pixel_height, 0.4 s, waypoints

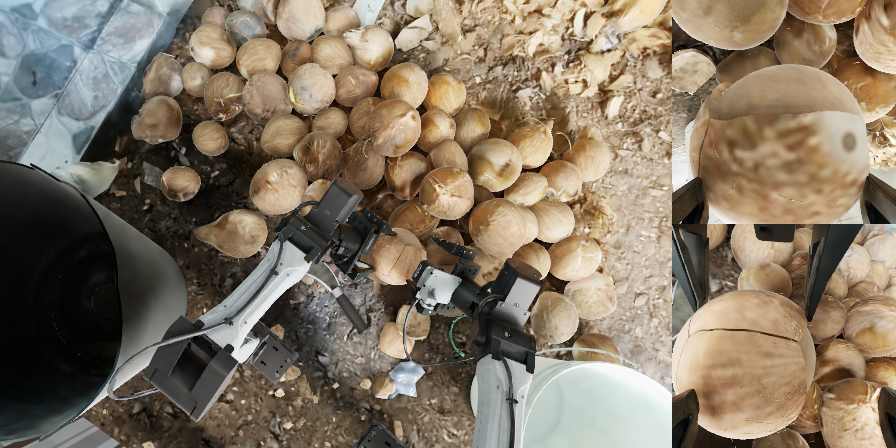R 168 809 53, -56 60 58, 41 -40 82, 97. L 88 842 81, 71 69 -12, 47 -34 82, 81. Camera 1099, 0 99 16, 100 0 0

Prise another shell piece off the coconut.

R420267267489505502501 L379245259505498501459
